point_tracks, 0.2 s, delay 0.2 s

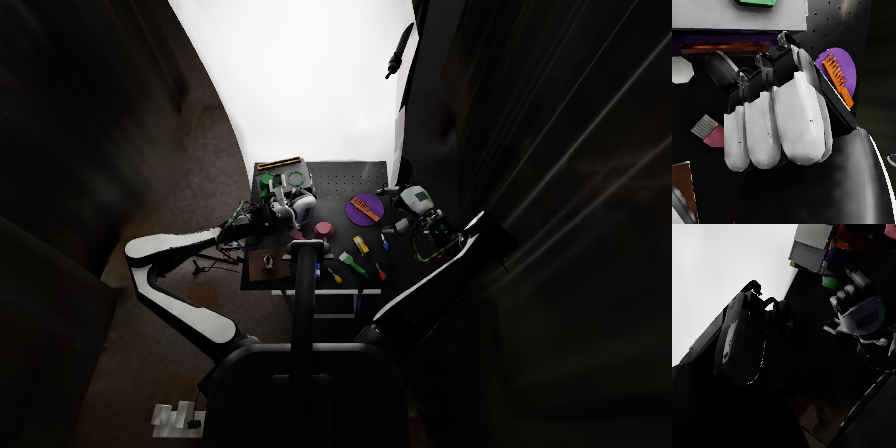R 150 -39 1179, -95 16 25, 14 98 -10, 95, tips 31 131 71, 33 9 80, 23 74 6, 39 72 -7, 54 70 -19. L -168 -75 1224, -49 7 87, 87 -5 50, 41, tips 35 -106 75, 36 -40 78, 19 -74 13, 34 -73 -1, 48 -73 -14. Camera 1163, -1 -46 -89
0: (423.4, 204.5, 1.149)
1: (381.5, 193.3, 1.185)
2: (387.2, 229.6, 1.173)
3: (0.031, 0.131, 0.071)
4: (0.033, 0.009, 0.080)
5: (0.023, 0.074, 0.006)
6: (0.039, 0.072, -0.007)
7: (0.054, 0.070, -0.019)
10: (299.1, 195.7, 1.120)
11: (292.7, 200.6, 1.239)
12: (275.0, 201.0, 1.209)
13: (0.035, -0.106, 0.075)
14: (0.036, -0.040, 0.078)
15: (0.019, -0.074, 0.013)
16: (0.034, -0.073, -0.001)
17: (0.048, -0.073, -0.014)

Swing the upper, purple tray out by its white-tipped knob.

0: (423.4, 204.5, 1.149)
1: (381.5, 193.3, 1.185)
2: (387.3, 229.6, 1.173)
10: (298.3, 197.0, 1.133)
11: (292.0, 201.9, 1.252)
12: (275.2, 202.4, 1.223)
13: (0.035, -0.107, 0.075)
14: (0.036, -0.039, 0.078)
